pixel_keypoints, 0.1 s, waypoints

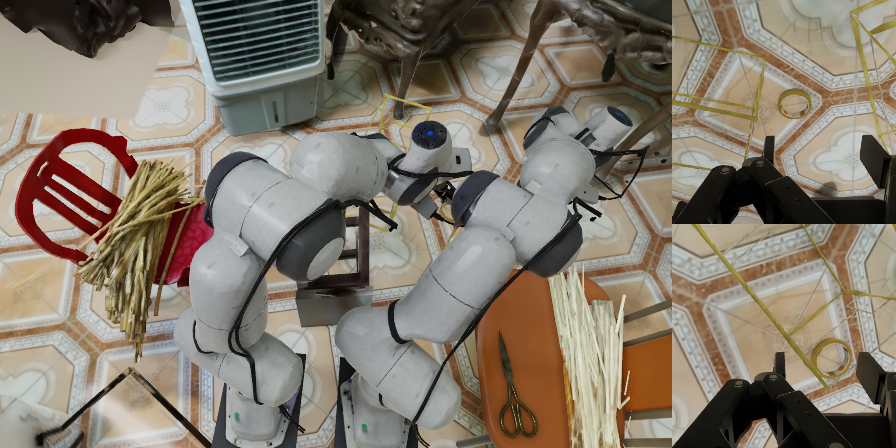R 566 -71 1208, -21 51 83, -97 -23 -11, 58. L 268 -87 1122, 25 27 93, -69 -63 37, 67. Camera 1311, 1 -50 -87

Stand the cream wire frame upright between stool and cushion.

R739441485719481486699479478 L622425540611438534631465536
